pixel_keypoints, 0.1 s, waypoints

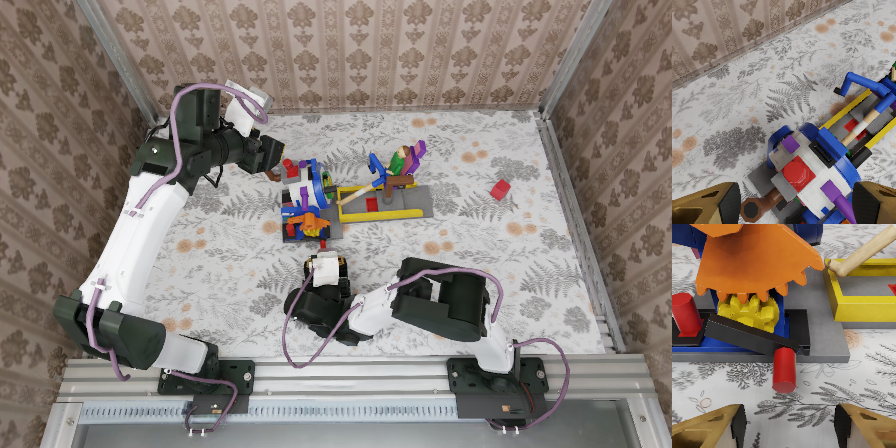R -25 85 987, -6 -68 73, 100 -8 1, 41. L -133 -158 803, 49 -27 83, 82 48 -33, 52. Camera 948, -3 -49 -87

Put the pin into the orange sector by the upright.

R492618500475556500503553500 L365364552422366550399348544
